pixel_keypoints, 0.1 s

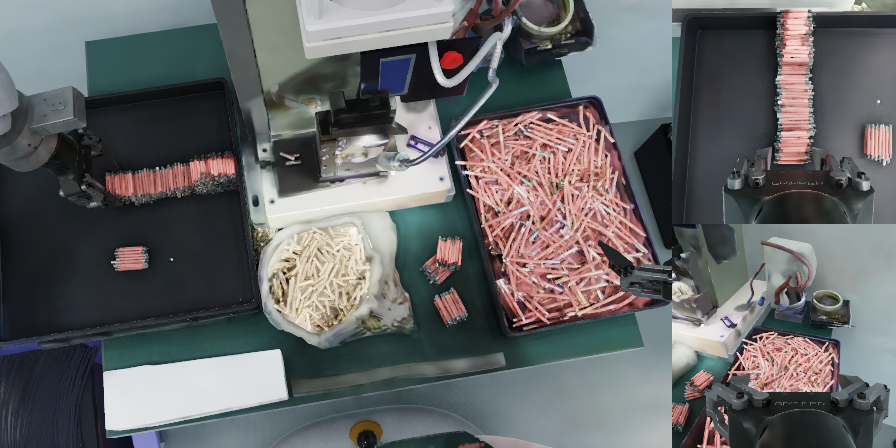R 359 -2 884, -37 -53 76, 90 -42 13, 102. L -305 -53 1024, 26 25 93, 16 94 -29, 49. Camera 1012, 0 -30 -95

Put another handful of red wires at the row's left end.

L231400500285479500281407501
